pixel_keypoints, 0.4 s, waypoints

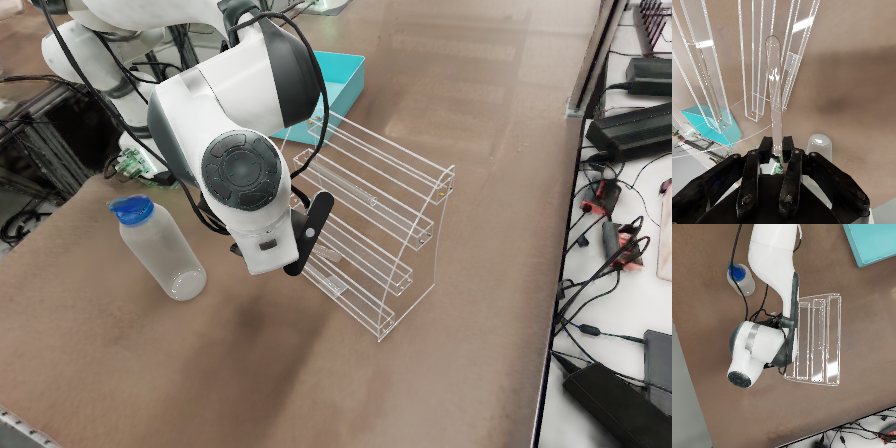R -129 -1 726, -13 13 98, -41 89 -18, 16. Camera 734, -12 -65 -75

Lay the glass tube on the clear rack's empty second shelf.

R463460523468453517461467526
